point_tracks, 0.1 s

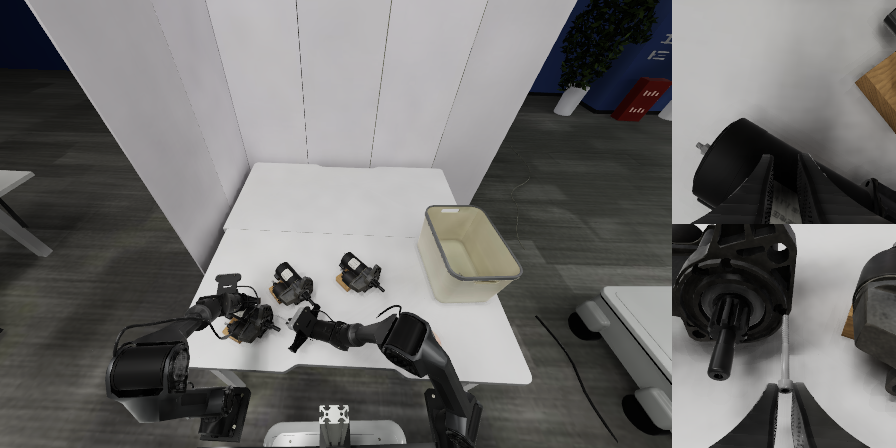R -154 338 865, -78 8 62, 44 -64 63, 7. L -328 266 871, -5 25 97, 100 -5 7, 13. Camera 913, 2 -69 -72
0: (316.5, 329.2, 0.790)
1: (288.7, 326.4, 0.856)
2: (293.1, 319.4, 0.873)
10: (228.3, 303.3, 0.755)
11: (245.7, 301.1, 0.873)
12: (235.8, 301.7, 0.870)

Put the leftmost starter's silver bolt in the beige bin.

0: (319.3, 330.1, 0.787)
1: (292.3, 326.2, 0.858)
2: (295.6, 321.0, 0.870)
10: (228.4, 305.6, 0.756)
11: (245.5, 304.6, 0.872)
12: (235.9, 305.2, 0.870)
